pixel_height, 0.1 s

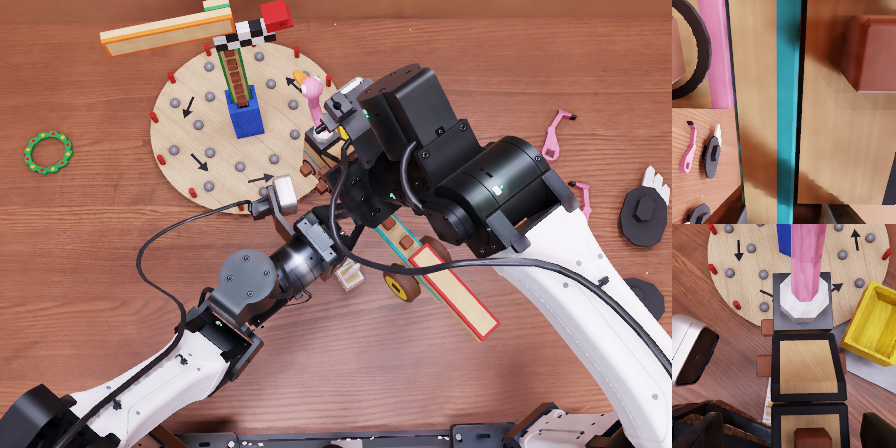R 31 588 268, -39 81 44, 76 1 65, 57. L 45 665 246, 76 3 65, 7 -100 -4, 27. Camera 895, 1 95 33, 100 -1 0

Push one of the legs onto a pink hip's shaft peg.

R378162342503502503501 L366211232500500500473
